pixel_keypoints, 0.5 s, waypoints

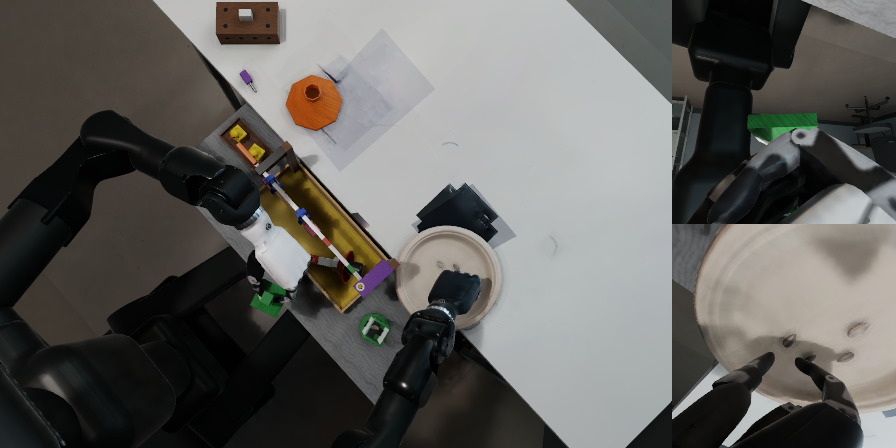R 240 146 1068, 30 28 91, 14 -96 25, 18, tips -10 88 177, -15 129 188, -23 87 125, -40 84 125, -57 84 116. L -120 133 926, -34 78 53, 90 44 -6, 16, tips 21 100 168, 22 143 173, 26 104 118, 46 107 114, 62 108 107. Camera 1102, 0 -10 -100

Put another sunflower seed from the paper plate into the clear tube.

R604584523609607523610591519t501502499i501494499 L453536500439614501429607500t500500500i500500500
